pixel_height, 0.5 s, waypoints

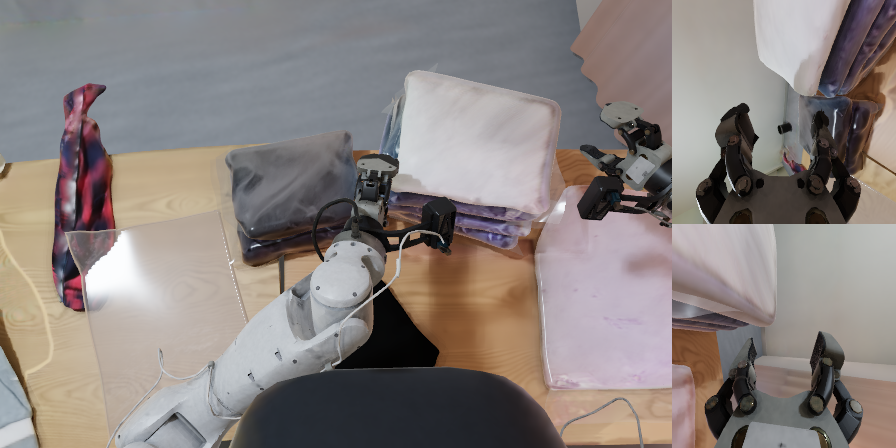R 405 755 391, -58 25 77, 6 -94 34, 80. L 70 778 311, 26 47 84, 6 86 -50, 78. Camera 1051, 0 95 30, 100 0 0

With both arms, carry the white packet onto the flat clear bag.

R580126274500468472496 L429193253503510521499
